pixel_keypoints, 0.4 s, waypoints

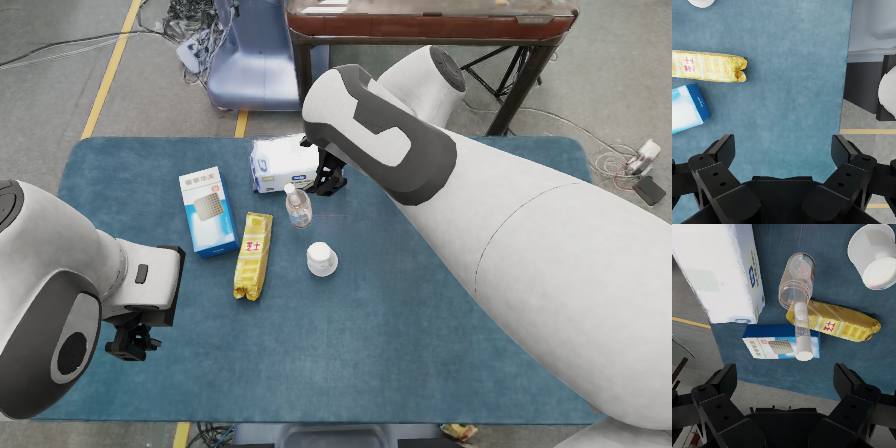R -55 -109 710, -59 25 77, 10 97 -23, 85. L -266 133 564, -1 43 90, 0 90 -43, 85. Camera 873, -1 -40 -92

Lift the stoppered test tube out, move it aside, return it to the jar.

R510382505472385510477465503
